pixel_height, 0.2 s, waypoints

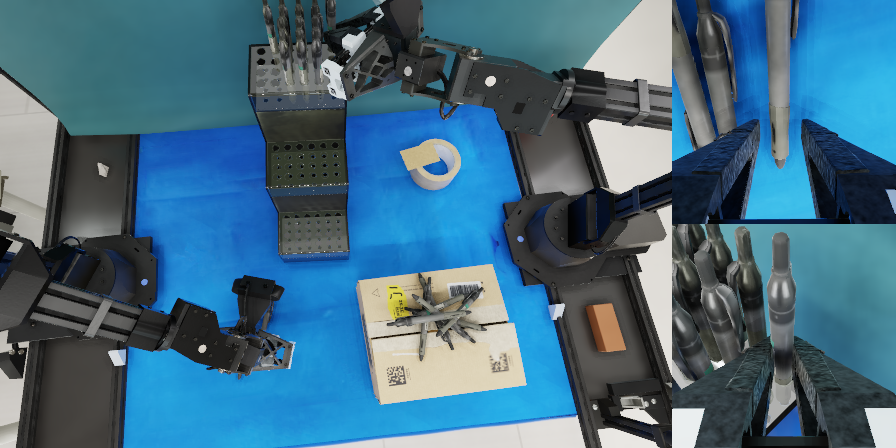R -5 407 396, -70 34 63, 67 2 74, 7. L -152 760 -24, 0 100 0, 98 0 -18, 22. Camera 779, 0 96 29, 100 0 0

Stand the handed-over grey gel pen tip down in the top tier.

R333038364501500500493 L259347017500500500501
